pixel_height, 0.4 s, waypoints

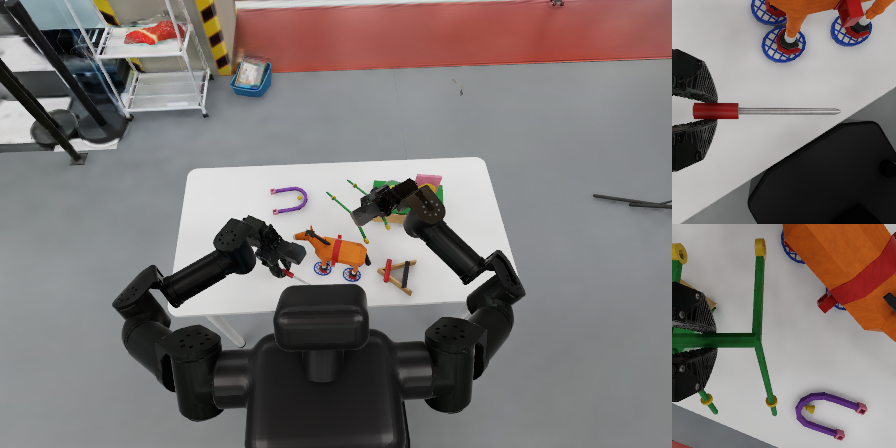R 103 1107 654, -29 89 35, -51 -45 73, 14. L -160 1188 465, 19 98 -10, -47 0 -88, 16. Camera 1280, 0 88 47, 100 0 0

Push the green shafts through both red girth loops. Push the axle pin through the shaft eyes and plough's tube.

R390219198508461509486 L285271092500500500484
